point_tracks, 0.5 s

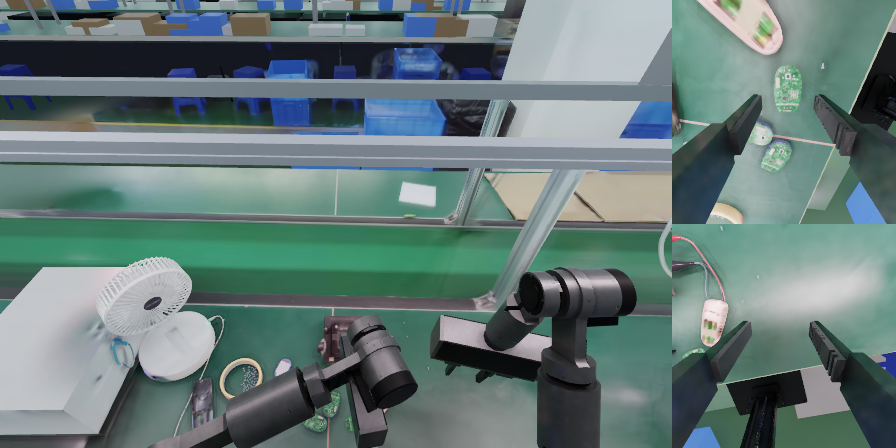R 239 280 598, 3 65 76, 97 16 -18, 49. L 42 377 631, 1 76 66, 16 65 -75, 43. Base. Camera 742, 0 -76 -65
0: (484.8, 351.5, 0.506)
1: (445.0, 369.5, 0.604)
2: (483.4, 378.4, 0.591)
10: (360.1, 389.6, 0.552)
11: (360.9, 433.1, 0.607)
12: (354.2, 398.1, 0.654)
base: (0.000, 0.000, 0.000)

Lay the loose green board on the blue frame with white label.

0: (484.9, 351.6, 0.506)
1: (445.3, 369.5, 0.603)
2: (483.3, 378.4, 0.592)
10: (360.5, 395.3, 0.570)
11: (361.4, 436.4, 0.626)
12: (354.9, 403.2, 0.671)
